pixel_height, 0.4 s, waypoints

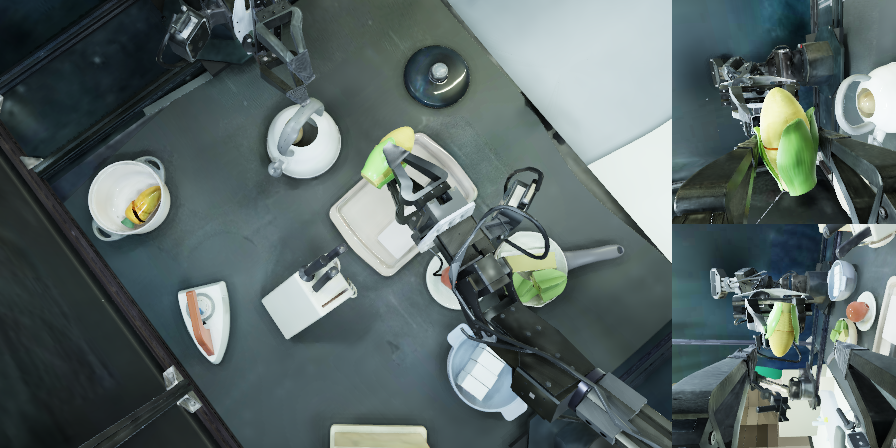R -40 531 236, 48 4 -88, -10 99 -1, 59. L 66 531 146, -49 13 86, 6 99 -12, 43. Camera 766, 0 99 13, 100 0 0

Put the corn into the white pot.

R346101252503494486501 L391129252513513508475
